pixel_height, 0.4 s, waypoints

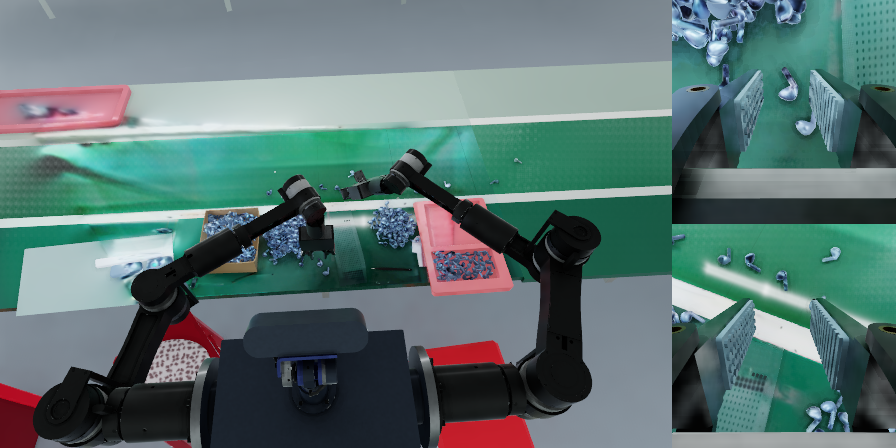R 39 1026 821, -27 77 58, 91 0 42, 37. L -69 1092 616, -3 97 23, 100 1 7, 32. Camera 1152, -1 83 56, 100 1 0

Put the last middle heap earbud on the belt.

R352190124500500500502 L319257046500501500502
